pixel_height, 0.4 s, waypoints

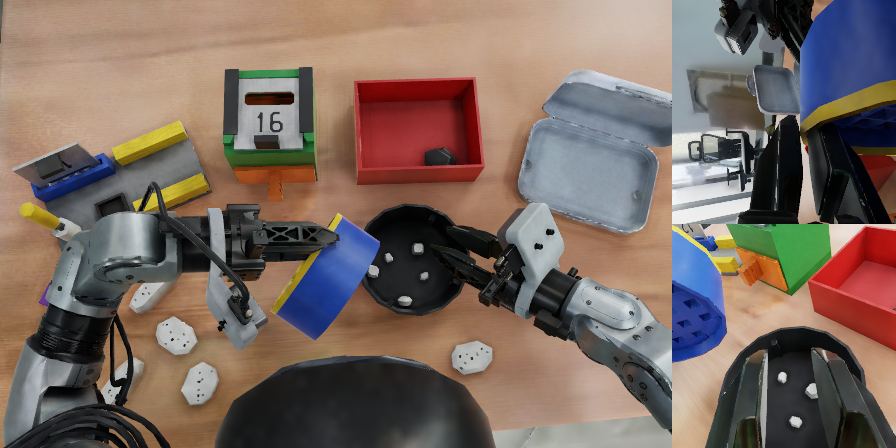R 116 583 131, -75 39 53, 65 30 70, 23. L -9 516 118, 95 30 10, -28 95 -13, 6. Camera 689, 0 97 25, 100 0 0

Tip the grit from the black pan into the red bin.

R452237091497510491501 L328259167529510524494
